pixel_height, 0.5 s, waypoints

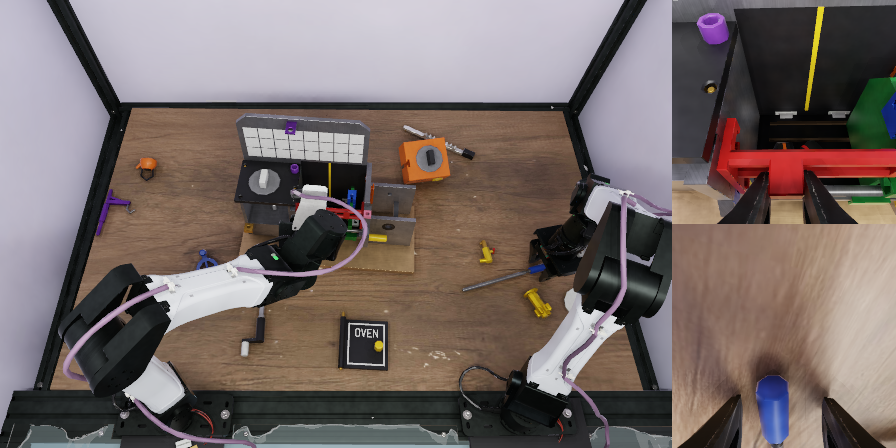R 431 964 469, -14 99 -5, 28 -1 -96, 39. L -39 834 511, 8 51 86, 100 -1 -9, 16. Camera 979, 1 86 51, 100 -1 0

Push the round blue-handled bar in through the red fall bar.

R539268015502500500461 L312219145500501500484
